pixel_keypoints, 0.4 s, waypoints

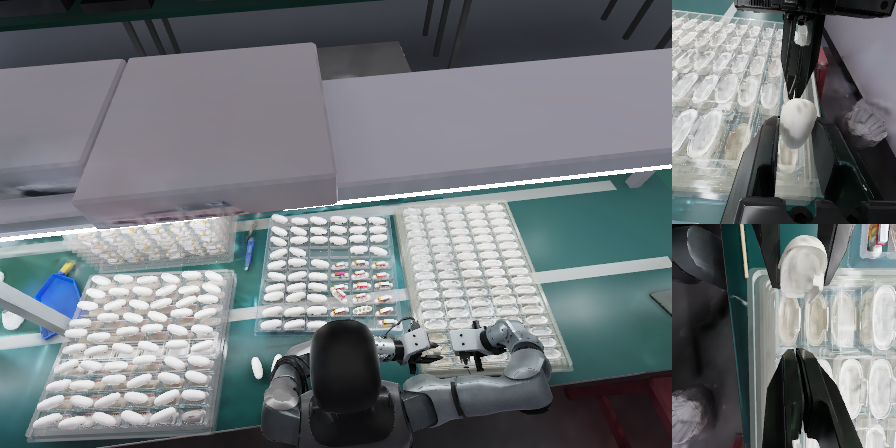R 318 334 913, -40 54 74, -2 -82 58, 0. L 260 329 900, 96 14 26, 6 77 -63, 22. Camera 1079, -3 -57 -82

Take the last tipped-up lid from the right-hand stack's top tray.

R655671500 L536662552575651578570633563
